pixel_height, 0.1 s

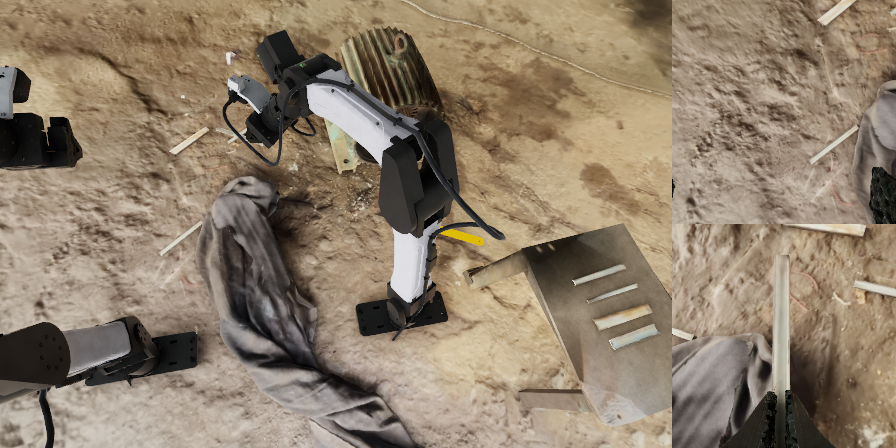R -119 601 479, -57 81 10, 40 17 90, 7. L -391 458 310, -9 89 45, 99 1 17, 94. Camera 778, 9 90 42, 100 -10 0

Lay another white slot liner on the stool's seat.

R280133221491519498493 L041153320
